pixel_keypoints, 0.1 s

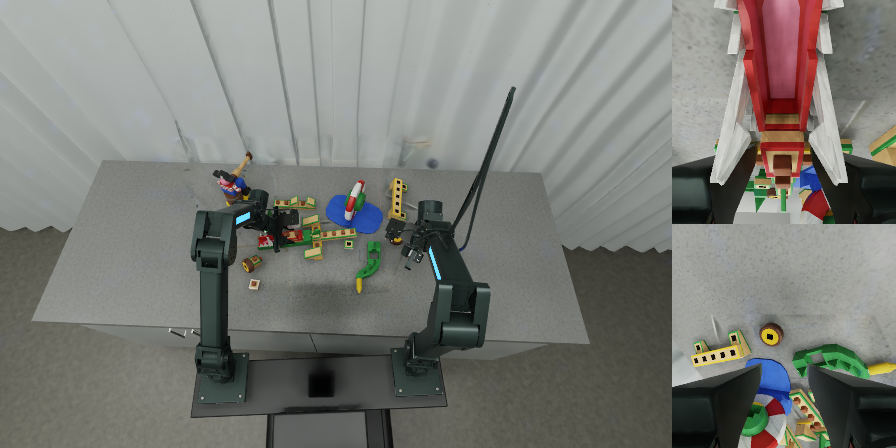R 236 58 1036, -1 15 99, -47 87 -14, 41. L -156 42 1207, 57 34 75, -9 -88 46, 48. Camera 1137, -1 -46 -89

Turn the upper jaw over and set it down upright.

R585523505578518504571540505 L430500496455503499455533494
